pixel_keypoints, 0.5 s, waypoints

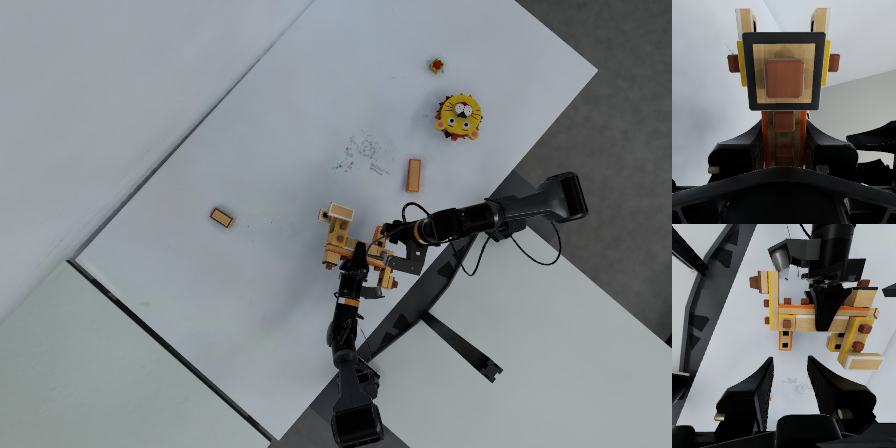R 151 33 1140, -33 10 94, -92 -25 -30, 43. L 57 62 1201, 19 -95 23, 35 -15 -93, 31. Camera 1340, 0 -4 -100

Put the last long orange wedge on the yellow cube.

R583444606588453594562447609 L513605500524536512520537488
